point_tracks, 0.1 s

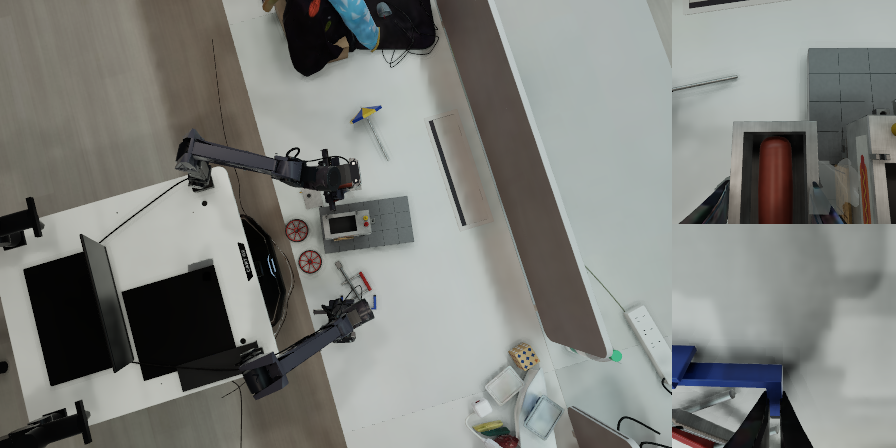R 19 252 1432, 0 -12 99, -100 2 0, 7. L 24 -118 1283, 58 -3 82, 15 99 -7, 52. Camera 1469, 0 -9 -100
0: (342.5, 315.4, 1.313)
1: (346.2, 303.1, 1.432)
2: (337.6, 303.2, 1.432)
10: (318.9, 180.8, 1.185)
11: (346.4, 195.1, 1.281)
12: (342.5, 170.5, 1.286)

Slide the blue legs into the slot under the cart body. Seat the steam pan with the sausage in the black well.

0: (342.5, 315.4, 1.313)
1: (345.0, 303.1, 1.432)
2: (338.7, 303.2, 1.432)
10: (316.4, 201.7, 1.148)
11: (342.7, 206.9, 1.247)
12: (341.0, 196.0, 1.249)
